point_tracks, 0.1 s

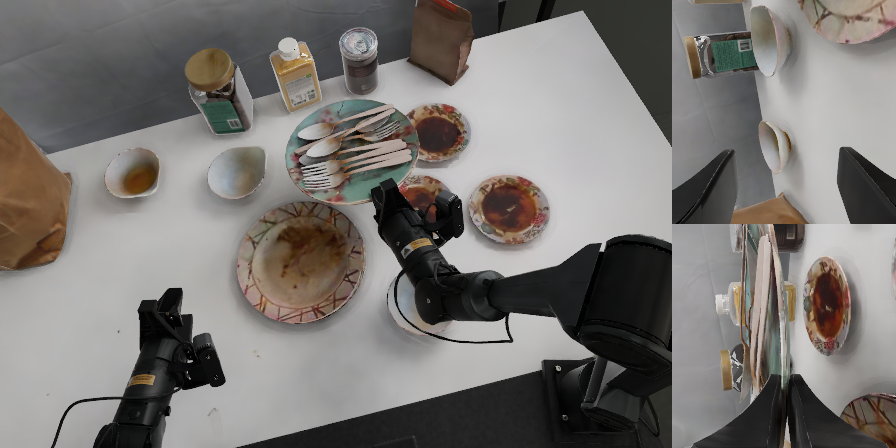R 70 -47 790, -33 -64 70, 24 66 72, 3. L -233 125 738, 2 -61 79, 8 79 61, 50. Camera 838, -12 -42 -90
0: (412.5, 244.8, 0.706)
1: (378.5, 189.5, 0.782)
2: (381.0, 199.6, 0.798)
10: (155.8, 376.7, 0.644)
11: (186.3, 323.3, 0.760)
12: (173.6, 291.3, 0.717)

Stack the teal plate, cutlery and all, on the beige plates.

0: (382.1, 267.4, 0.697)
1: (347.7, 210.0, 0.770)
2: (350.6, 218.2, 0.785)
10: (155.7, 376.7, 0.644)
11: (186.3, 323.5, 0.760)
12: (173.6, 291.3, 0.717)
